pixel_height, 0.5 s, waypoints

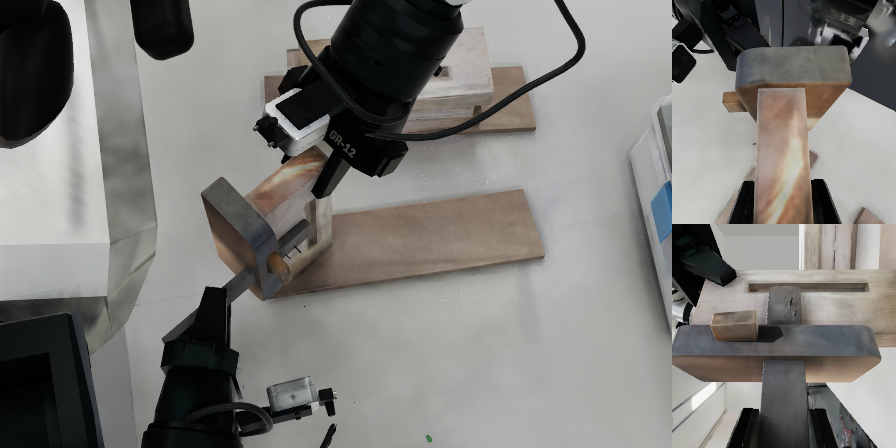R -112 857 264, 11 1 99, -1 100 -1, 29. L -20 796 378, -47 77 -44, -68 0 73, 28. Camera 988, 0 93 38, 100 0 0

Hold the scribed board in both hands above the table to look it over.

R218313113499500501484 L313170190500500500485
